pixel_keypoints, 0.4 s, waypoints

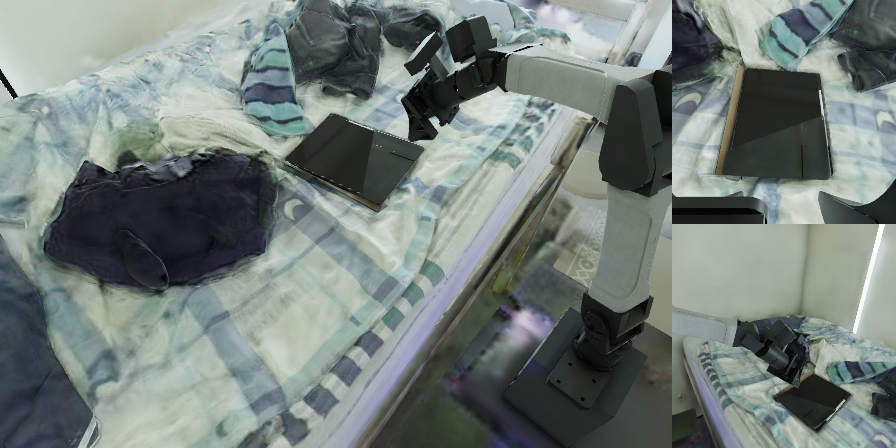R 180 -204 907, -55 10 83, 53 -72 44, 74. Camera 774, -2 -64 -77

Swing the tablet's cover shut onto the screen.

R644308477583355472601318475
